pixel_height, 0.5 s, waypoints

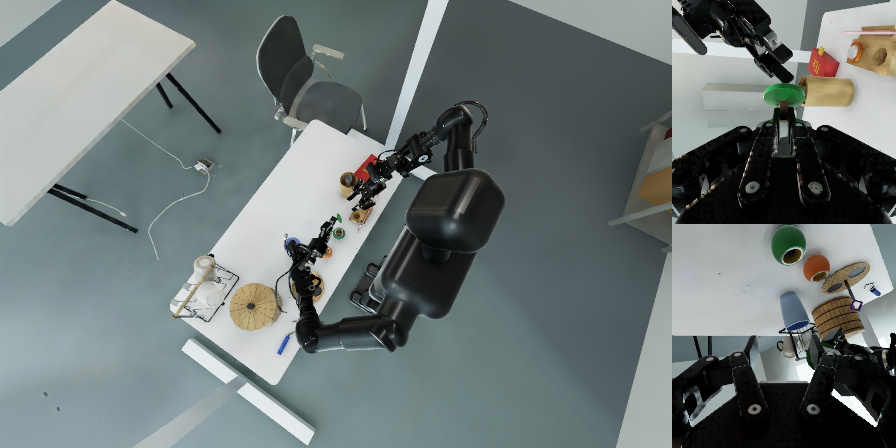R 69 1090 428, -70 59 -40, 28 -29 -92, 57. L -10 1071 349, 44 18 88, 0 98 -20, 10. Camera 1297, 0 95 30, 100 0 0

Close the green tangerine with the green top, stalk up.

R360203126527508444501 L336223189491521565497
